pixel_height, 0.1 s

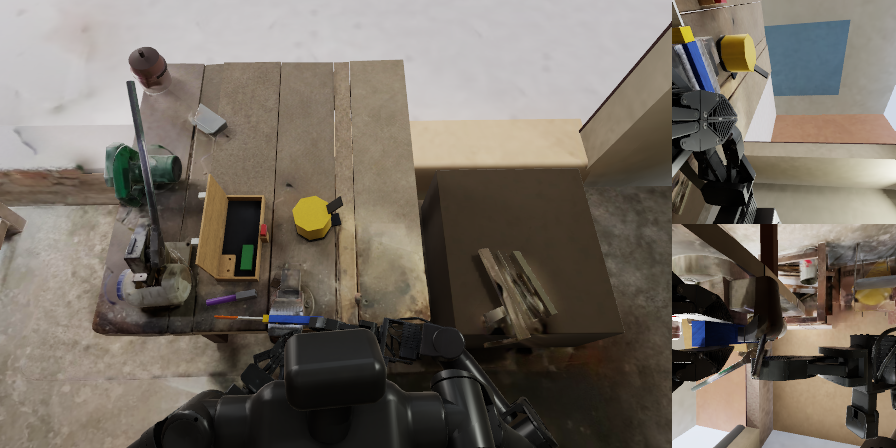R -60 1116 213, -98 0 21, 0 -100 1, 28. L -100 1069 178, 60 2 80, 80 0 -60, 0. Camera 1265, 0 91 41, 100 0 0

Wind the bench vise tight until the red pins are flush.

R314324148500500500472 L310335182505497494500
